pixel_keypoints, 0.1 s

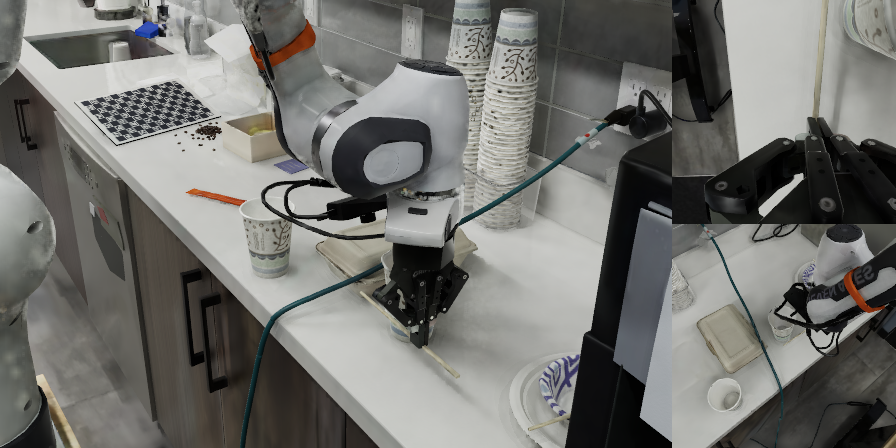R 105 141 954, 1 90 45, 87 -23 44, 4. Camera 620, 0 -90 -44

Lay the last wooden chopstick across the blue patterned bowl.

R587542500577671501589664499
